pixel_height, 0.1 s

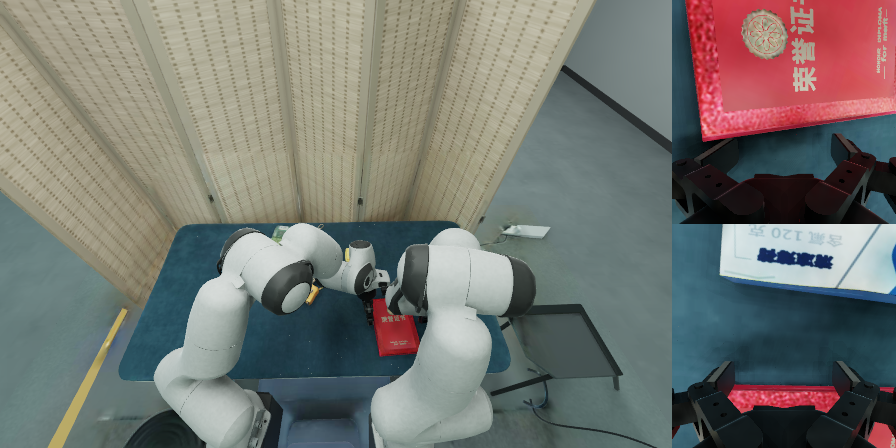R 320 1056 474, 10 100 -2, 11 -3 -99, 85. L 133 1064 458, 15 93 -33, 3 -34 -94, 85. Camera 1077, 0 76 65, 100 0 0

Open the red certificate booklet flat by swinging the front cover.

R416311005503503499499 L369315013501498497501
